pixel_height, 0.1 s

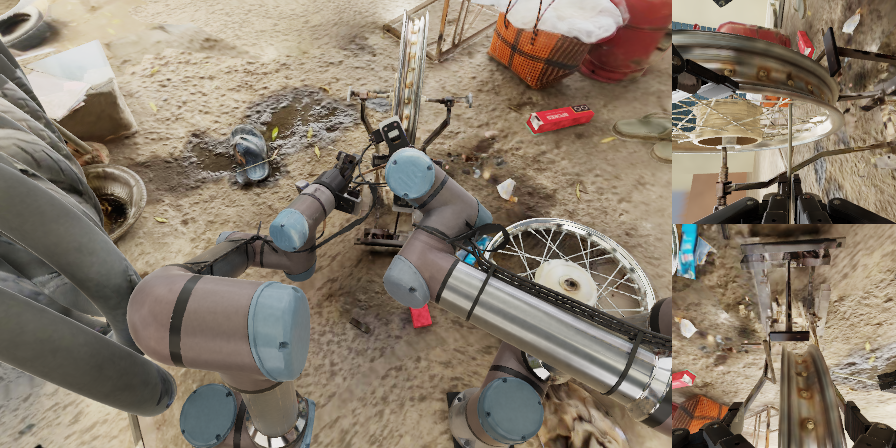R 161 706 615, 15 69 70, -99 4 17, 87. L 48 762 667, 47 24 85, -8 97 -23, 5. Camera 1092, 0 85 53, 100 0 0

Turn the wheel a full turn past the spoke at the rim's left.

R408156395500500500499 L355160331500500500495
